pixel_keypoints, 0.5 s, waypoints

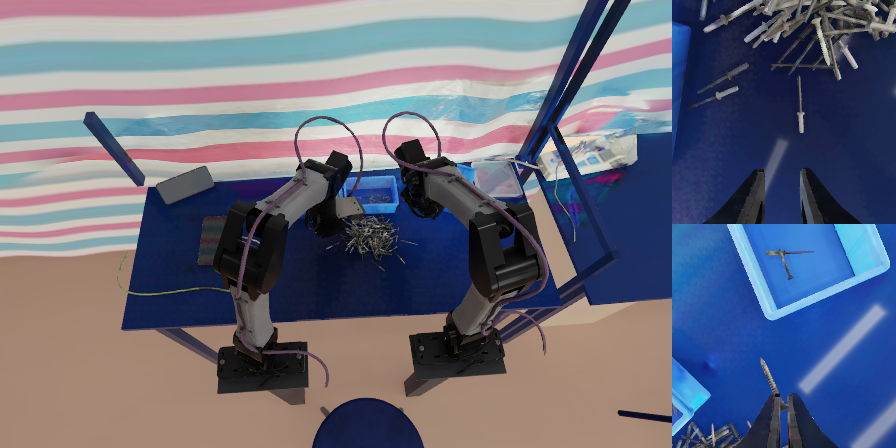R 234 -51 1012, 29 16 94, 74 59 -33, 4. L -25 17 1011, 3 46 89, 42 80 -43, 17. Camera 973, -2 -48 -88

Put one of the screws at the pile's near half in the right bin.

R608420533602442529606447533 L492489531499532527492511530
